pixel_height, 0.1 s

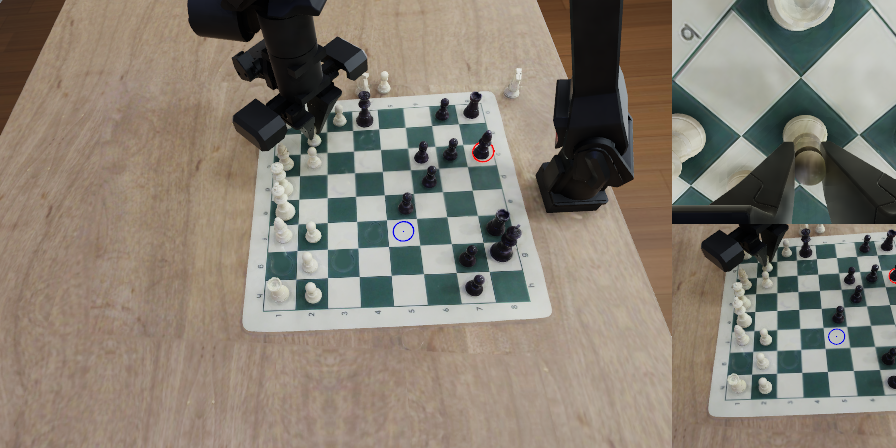R -67 447 396, 3 100 -1, 70 -1 71, 8. Camera 475, -6 88 48, 100 7 0

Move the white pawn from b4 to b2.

R312131029500500500522
